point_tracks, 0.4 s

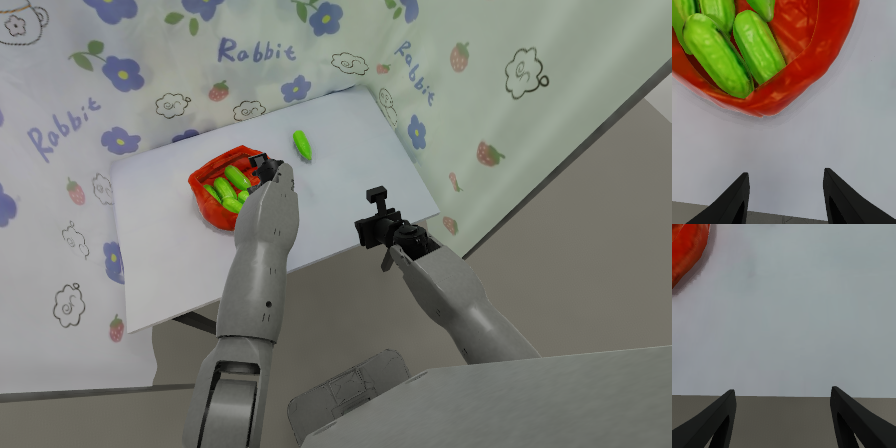R 83 -7 869, -35 -25 91, 91 -31 27, 59. L -173 -59 881, -23 15 96, 89 -36 27, 44. Base. Head -26 65. Camera 954, 0 -42 -91
0: (390.2, 233.7, 0.760)
1: (353.9, 226.0, 0.858)
2: (380.8, 216.7, 0.880)
10: (272.9, 190.4, 0.765)
11: (282.2, 197.6, 0.889)
12: (259.2, 205.9, 0.872)
base: (0.000, 0.000, 0.000)
head: (-0.446, 1.139)

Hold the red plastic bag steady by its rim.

0: (390.3, 233.8, 0.760)
1: (353.8, 226.1, 0.858)
2: (381.1, 216.7, 0.880)
10: (272.9, 190.2, 0.765)
11: (282.2, 197.5, 0.889)
12: (259.1, 205.9, 0.872)
base: (0.019, 0.002, 0.022)
